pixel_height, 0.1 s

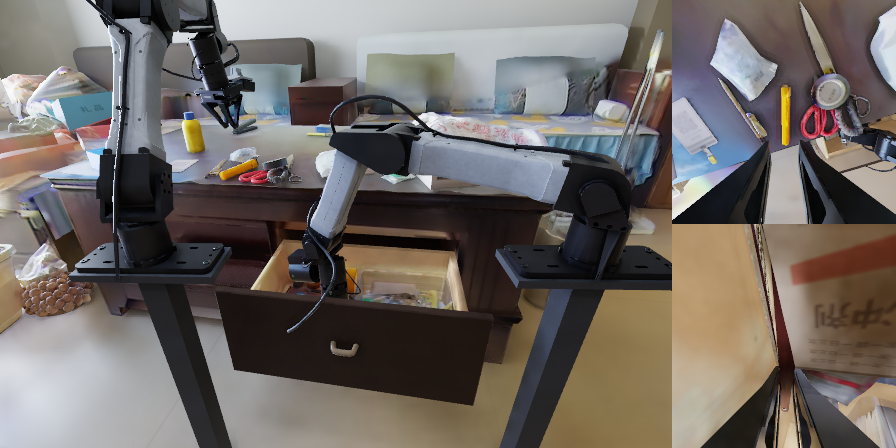R -7 566 527, 8 92 -38, 26 35 90, 16. L -275 151 878, 11 98 17, 87 -2 -49, 31. Camera 801, -1 45 89, 100 3 0

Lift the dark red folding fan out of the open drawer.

R352336266498499501484 L230122651500500500499
